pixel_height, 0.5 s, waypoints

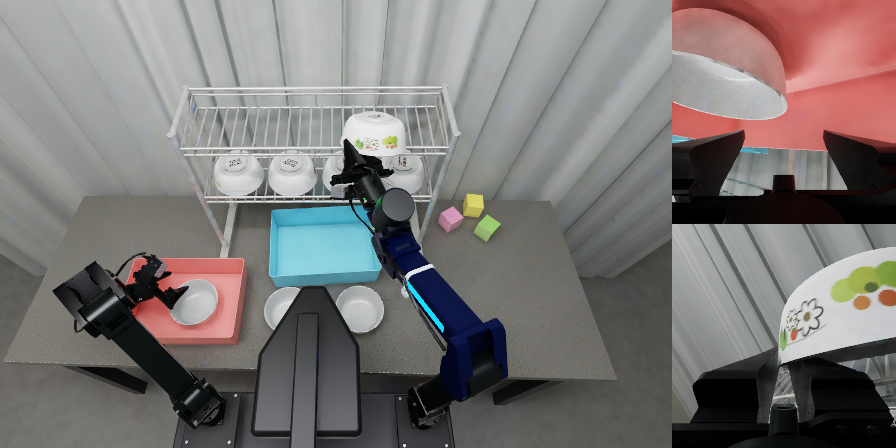R 24 575 573, -40 -33 86, 71 48 52, 7. L -481 1044 476, 53 62 57, -79 12 61, 83. Camera 1142, 0 84 55, 100 1 0

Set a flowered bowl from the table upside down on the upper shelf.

R372142552508498494493 L177284090497499494501
